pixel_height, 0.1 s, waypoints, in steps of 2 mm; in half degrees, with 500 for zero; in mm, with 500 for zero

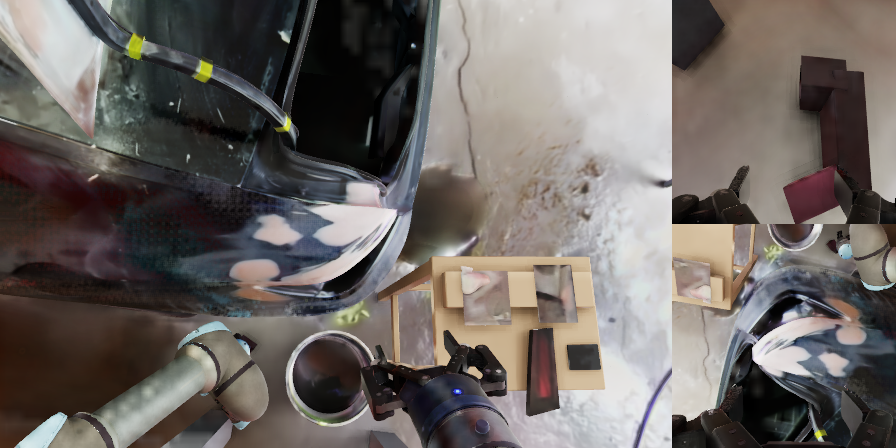R 130 605 -7, -9 88 47, -98 0 -18, 80. L -233 1880 -63, -10 99 -10, -54 3 84, 71. Camera 2003, 6 97 23, 100 -6 0

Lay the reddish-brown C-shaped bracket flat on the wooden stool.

R413347699500500500499 L226350051500497500501
